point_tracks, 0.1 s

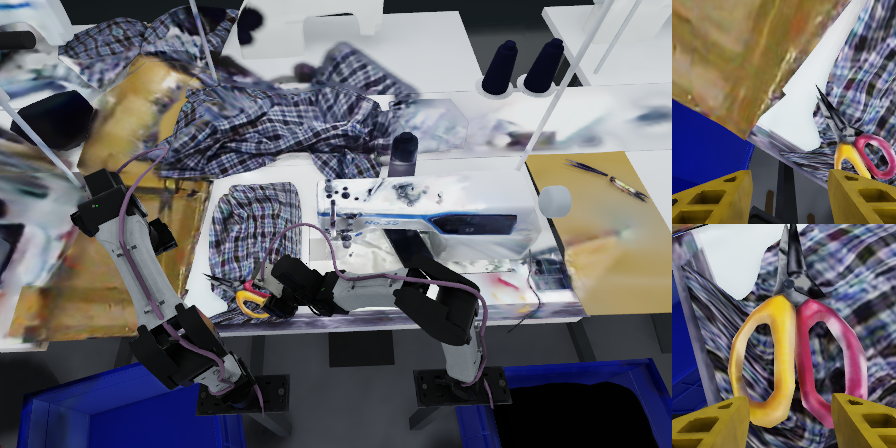R -161 175 968, -67 17 72, 35 -79 51, 42. L -381 60 833, -14 34 93, 81 -50 30, 40. Camera 976, -2 -55 -84
0: (300.1, 293.1, 0.882)
1: (265.0, 306.3, 0.953)
2: (276.0, 284.1, 0.984)
10: (136.7, 234.9, 0.722)
11: (169.1, 245.2, 0.842)
12: (142.0, 260.0, 0.824)

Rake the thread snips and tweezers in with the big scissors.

0: (295.2, 291.9, 0.889)
1: (259.7, 304.5, 0.959)
2: (270.5, 282.4, 0.990)
10: (131.1, 229.6, 0.724)
11: (163.6, 238.9, 0.845)
12: (136.4, 251.9, 0.829)
